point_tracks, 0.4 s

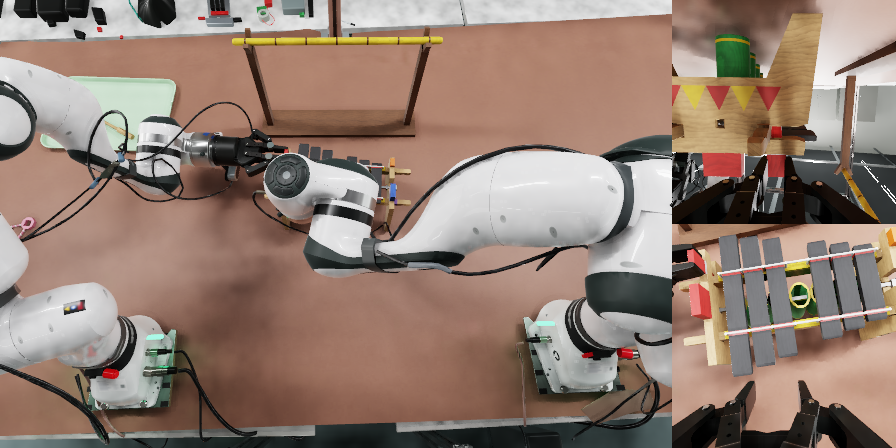R -54 -16 933, 6 16 99, 98 17 -9, 49. L -135 -178 1023, 100 6 -4, 7 -93 36, 20. Camera 1039, -2 -36 -93
0: (306.0, 206.9, 0.814)
1: (298.6, 214.6, 0.936)
2: (327.3, 219.7, 0.930)
10: (236.6, 151.8, 1.027)
11: (283.9, 147.5, 1.030)
12: (282.1, 160.9, 1.016)

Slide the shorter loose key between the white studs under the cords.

0: (379.1, 190.6, 0.795)
1: (364.9, 194.2, 0.920)
2: (395.9, 207.7, 0.907)
10: (236.6, 151.8, 1.027)
11: (283.5, 150.8, 1.026)
12: (282.6, 157.6, 1.019)
